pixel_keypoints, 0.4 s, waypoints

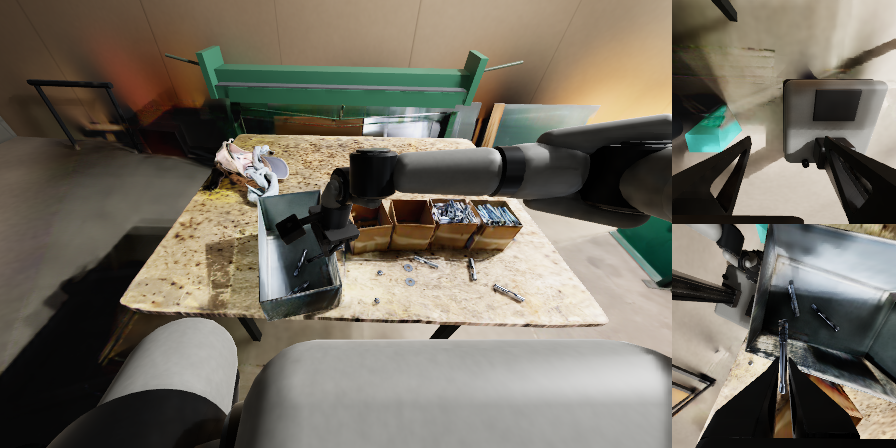R -19 58 518, -16 74 65, -47 -64 62, 11. L -178 559 718, 0 59 81, 100 0 1, 89. Base. Camera 564, 0 -70 -71

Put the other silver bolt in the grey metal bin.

R463506581463568573459560557 L433776500459774500425774500 B500500500
